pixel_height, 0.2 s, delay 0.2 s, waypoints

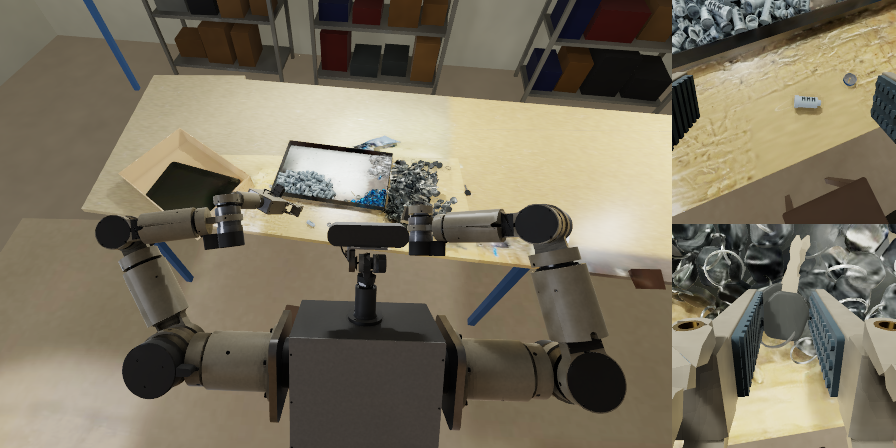R 237 963 645, 15 87 48, 96 0 -29, 22. L -158 874 661, 34 77 54, 85 0 -53, 75. Camera 1035, -2 83 55, 100 2 0

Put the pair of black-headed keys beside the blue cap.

R415220087500500500494 L291203162500500500501
